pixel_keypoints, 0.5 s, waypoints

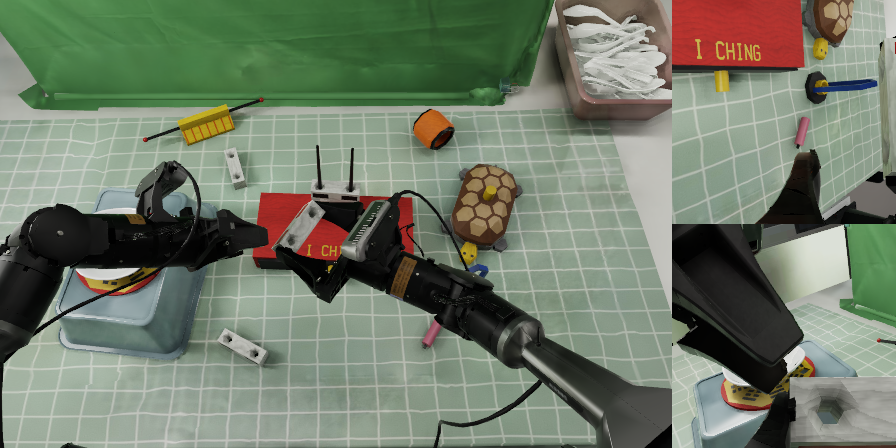R -43 10 652, -88 -36 31, 47 -69 55, 82. L -116 20 634, 71 0 70, 68 -26 -69, 52. Camera 848, -2 -45 -89

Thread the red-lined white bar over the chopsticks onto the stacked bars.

R535501456450454524484418479 L311497549408493579367502560
